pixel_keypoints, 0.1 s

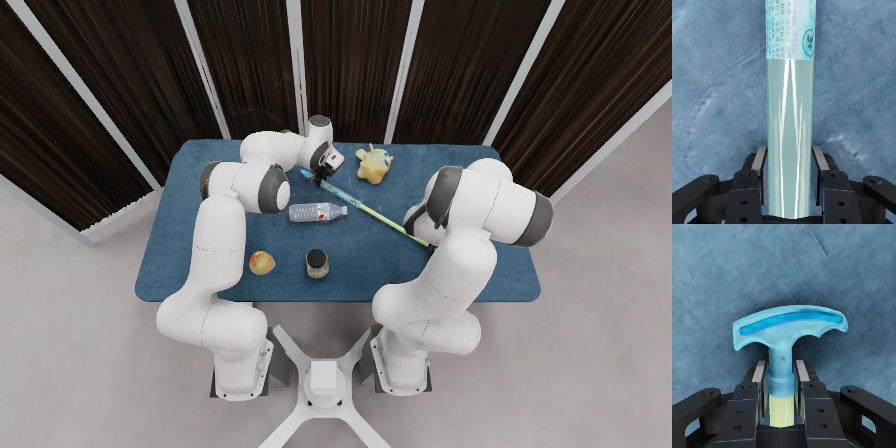R 361 81 1264, -2 48 88, -58 71 -41, 18. L -60 -177 1401, -2 51 86, -57 70 -42, 27. Camera 1162, 2 -49 -87

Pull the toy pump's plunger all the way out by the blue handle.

R605509504597528502594535506 L486407500484438504488432497
